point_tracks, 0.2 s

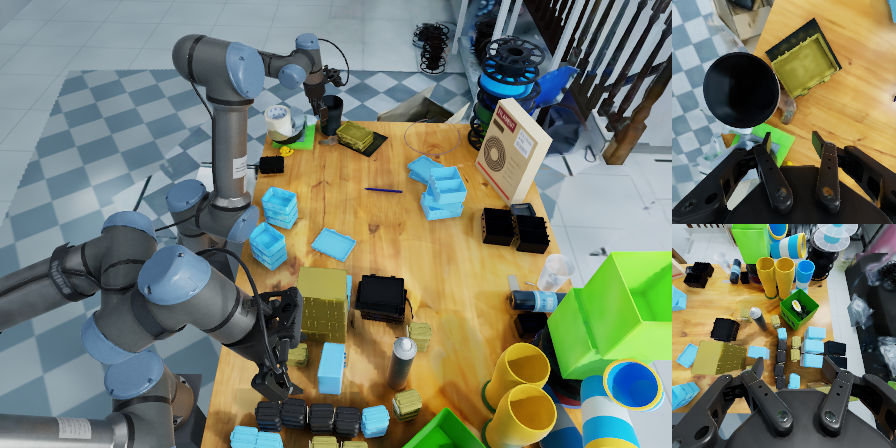R -59 236 755, 48 58 66, -2 76 -65, 88. L -60 -394 1684, 11 62 78, 40 69 -60, 65. Camera 1159, 0 -64 -77
0: (258.0, 335.4, 0.676)
1: (302.9, 335.6, 0.790)
2: (298.2, 397.5, 0.720)
10: (315.2, 91.5, 1.590)
11: (324.3, 125.0, 1.658)
12: (315.8, 112.5, 1.710)

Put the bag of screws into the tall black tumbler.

10: (311.9, 104.4, 1.624)
11: (323.0, 136.0, 1.692)
12: (316.3, 122.9, 1.744)
